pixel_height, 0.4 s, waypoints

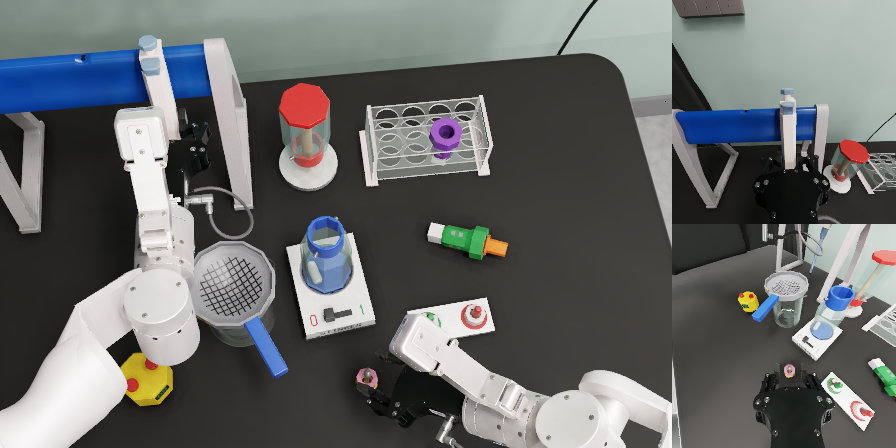R 50 919 209, -69 61 38, 49 1 87, 38. L -188 798 465, -11 24 96, 99 1 11, 26. Camera 1007, 0 92 39, 100 0 0

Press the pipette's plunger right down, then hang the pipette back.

R381317203505505505501 L210149245507521498486
